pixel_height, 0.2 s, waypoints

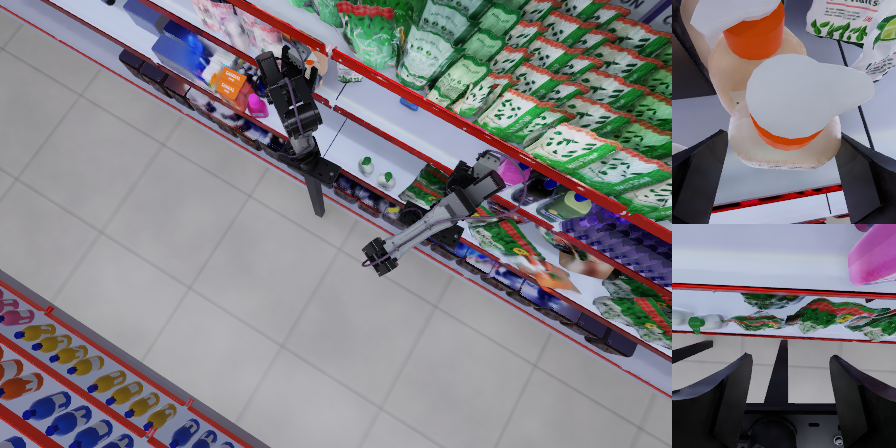R 395 1147 318, 34 72 61, 88 -1 -48, 64. L -90 1198 738, 60 34 72, 77 -1 -64, 87. Camera 1588, 0 99 17, 100 0 0

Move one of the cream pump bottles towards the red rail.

R465185441501500500501 L309070390500501499475
